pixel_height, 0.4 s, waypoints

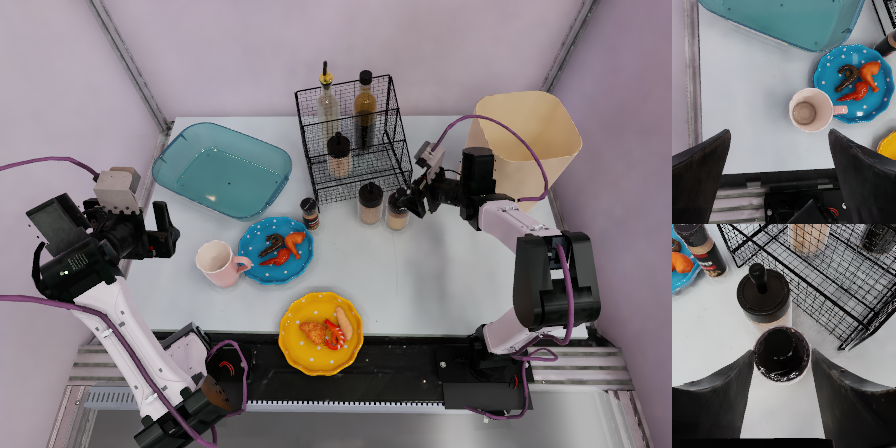R 137 806 566, -78 37 51, 56 5 83, 50. L -373 654 387, 7 58 81, 100 -1 -9, 86. Camera 943, -3 86 52, 100 4 0

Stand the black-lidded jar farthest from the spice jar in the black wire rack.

R398192130504492500501 L152231290500500500500
